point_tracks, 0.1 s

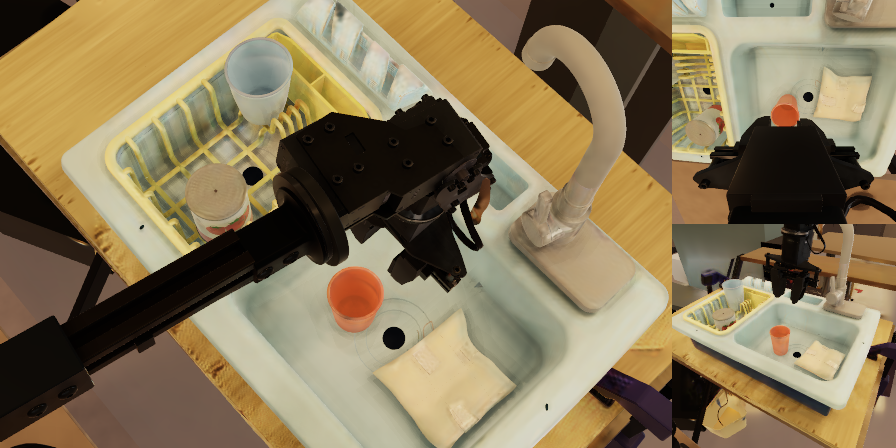R 35 12 617, -10 32 94, 67 72 -18, 24. Camera 733, 0 -37 -93
0: (423.3, 173.4, 0.504)
1: (366.5, 217.9, 0.621)
2: (412.7, 266.7, 0.613)

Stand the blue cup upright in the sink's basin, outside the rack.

0: (353.6, 65.8, 0.525)
1: (309.4, 134.9, 0.641)
2: (360.8, 172.2, 0.635)
